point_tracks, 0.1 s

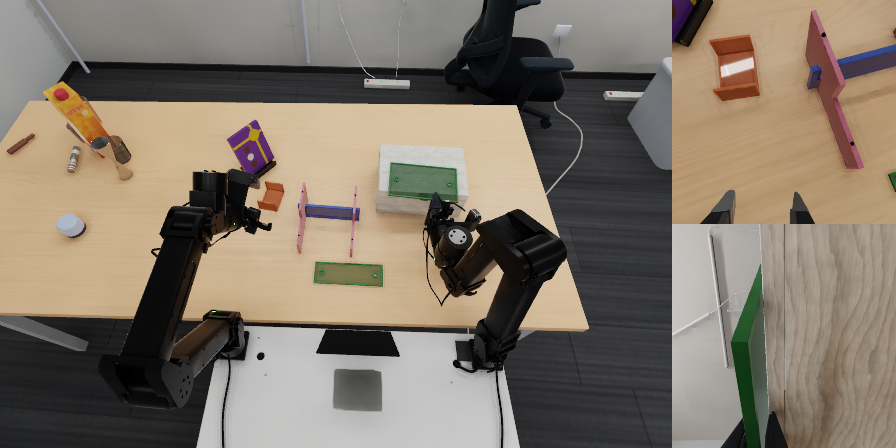R 262 -69 959, 1 -85 53, 1 53 85, 5. L -201 -25 853, 25 -13 96, 93 31 -20, 24. Camera 905, -2 -51 -86
0: (441.3, 237.2, 0.896)
1: (435.6, 195.2, 0.949)
2: (433.6, 200.7, 0.970)
10: (223.3, 219.2, 0.738)
11: (259.4, 216.1, 0.848)
12: (242.8, 210.4, 0.857)

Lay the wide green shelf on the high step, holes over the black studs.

0: (441.1, 236.7, 0.894)
1: (434.9, 195.0, 0.948)
2: (433.2, 199.4, 0.965)
10: (223.3, 219.2, 0.738)
11: (259.6, 216.2, 0.848)
12: (242.6, 210.3, 0.857)
